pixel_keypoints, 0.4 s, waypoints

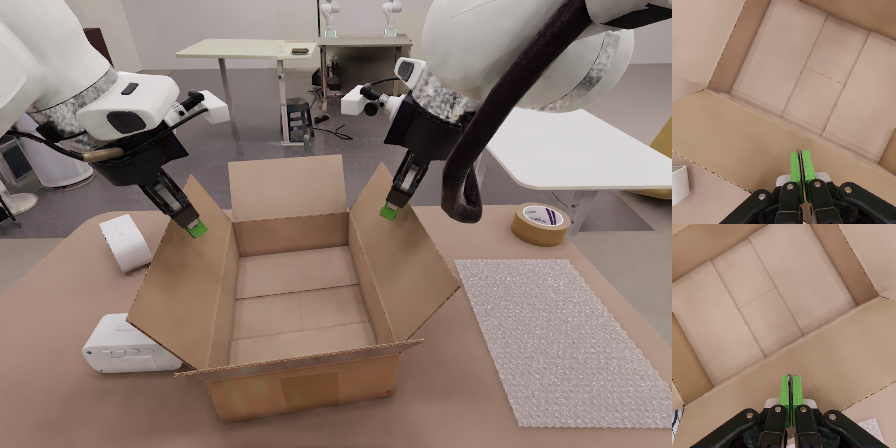R 83 -23 533, -30 70 64, 35 -55 76, 0. L -199 4 493, 27 63 72, 64 44 -63, 1. Camera 501, -1 -81 -58

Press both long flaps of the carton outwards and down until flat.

R621411556580508546583495550 L256459531322548529319540523
